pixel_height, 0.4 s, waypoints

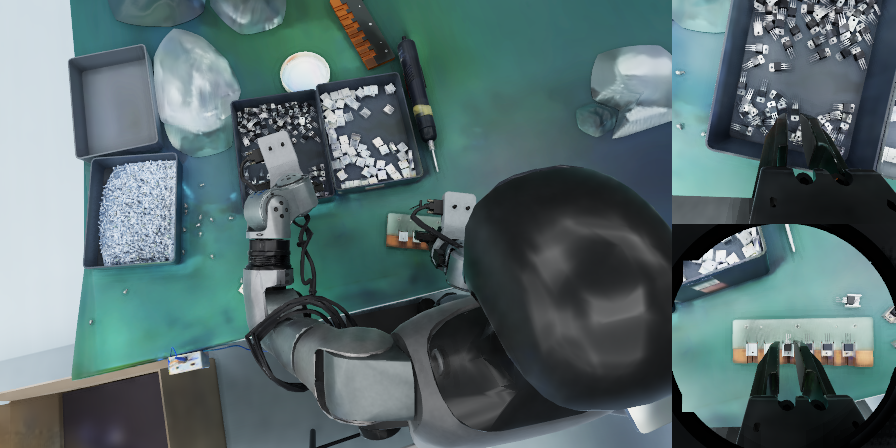R 171 724 183, -6 85 52, 99 13 -10, 15. L -89 729 280, -18 87 47, 94 1 34, 14. Camera 756, 0 96 27, 100 0 0

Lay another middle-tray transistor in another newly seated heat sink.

R434234032500500500499 L288183014500500500501
